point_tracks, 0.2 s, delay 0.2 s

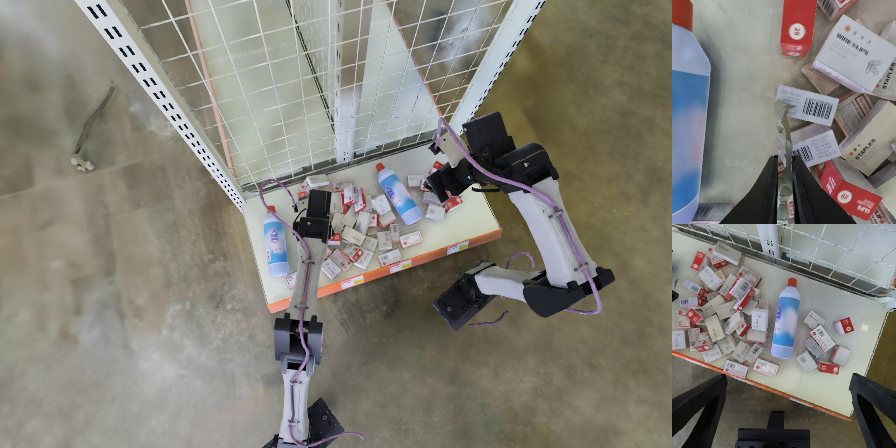R 252 -118 833, -29 -7 96, 78 -59 19, 90. L -73 19 1042, -15 2 99, 93 -33 14, 9. Camera 1075, 0 -30 -95
0: (476.3, 169.8, 0.718)
1: (425.4, 187.2, 0.822)
2: (458.9, 161.0, 0.844)
10: (315.0, 230.7, 0.924)
11: (316.1, 229.0, 1.044)
12: (306.7, 232.2, 1.040)

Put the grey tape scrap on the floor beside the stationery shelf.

10: (286.9, 232.3, 0.882)
11: (290.7, 227.1, 1.002)
12: (284.0, 229.5, 1.000)
